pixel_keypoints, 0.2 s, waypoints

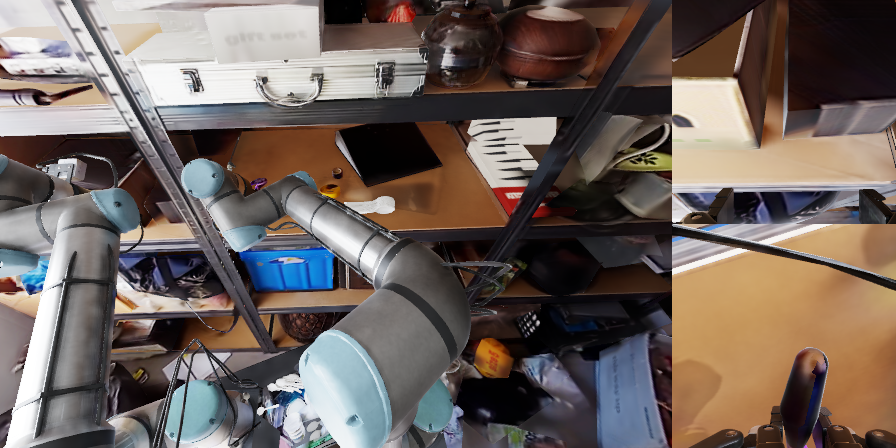R -249 -83 856, 2 1 100, -96 -26 3, 24. L -535 -9 721, 3 23 97, 100 -3 -2, 88. Camera 637, -2 -67 -74

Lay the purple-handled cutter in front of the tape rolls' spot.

R396454494412462496406460494
